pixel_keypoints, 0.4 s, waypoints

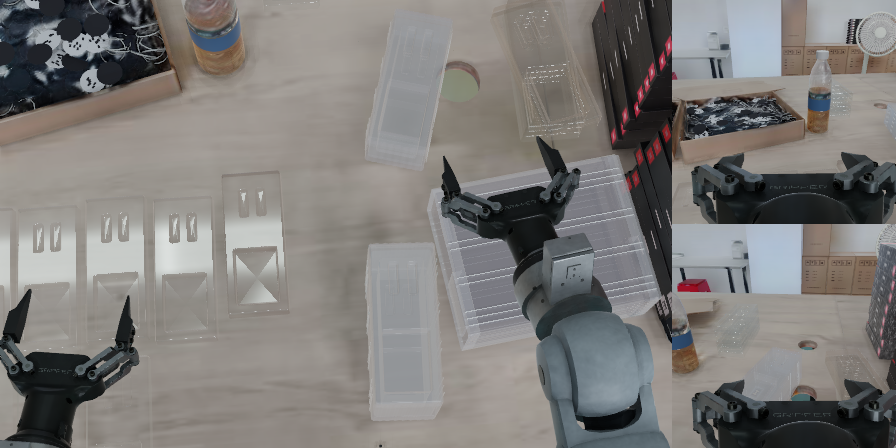R 166 -84 1195, -22 -73 65, 97 -21 9, 102. L -266 71 1144, 8 -80 59, 100 6 -4, 102. Camera 1276, 0 -32 -95

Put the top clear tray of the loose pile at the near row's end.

R718414490628385519733345517
